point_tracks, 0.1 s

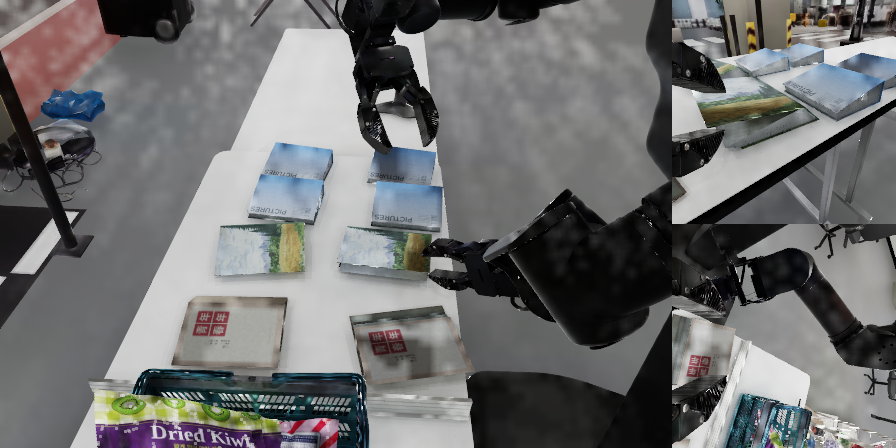R 109 -124 825, 27 94 -21, -94 21 -26, 60. L 183 74 1013, -59 0 81, 36 90 26, 38. Camera 764, 0 -78 -63
0: (384.7, 74.5, 0.850)
1: (430.4, 139.2, 0.836)
2: (382.9, 148.0, 0.815)
10: (485.0, 266.9, 0.916)
11: (438.0, 276.5, 1.021)
12: (428.4, 249.3, 1.006)

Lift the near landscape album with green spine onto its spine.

0: (384.7, 74.6, 0.850)
1: (430.8, 139.2, 0.836)
2: (382.5, 148.2, 0.814)
10: (484.9, 266.2, 0.915)
11: (437.6, 275.5, 1.020)
12: (428.1, 248.6, 1.004)
